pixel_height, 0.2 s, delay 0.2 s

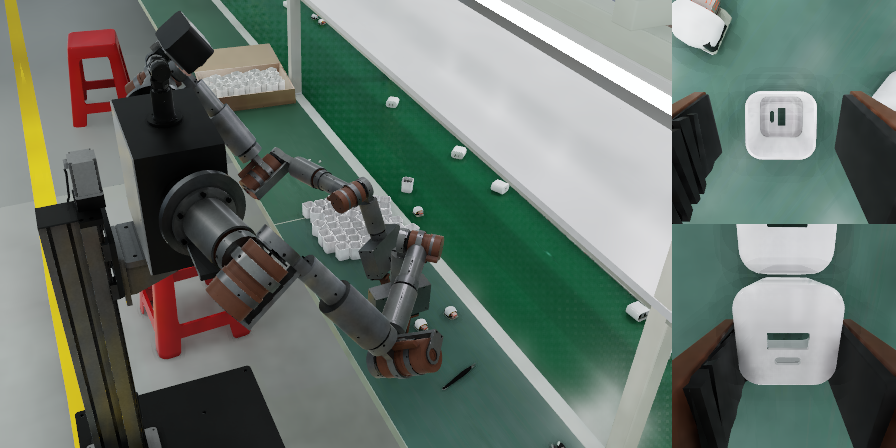R 150 1288 1421, 0 100 6, 93 -2 38, 34. L 152 1276 1583, 29 94 -19, -52 -1 -86, 48. Camera 1342, 0 56 83, 100 0 0

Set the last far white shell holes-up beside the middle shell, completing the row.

R397335039500500500498 L394291045500500500497
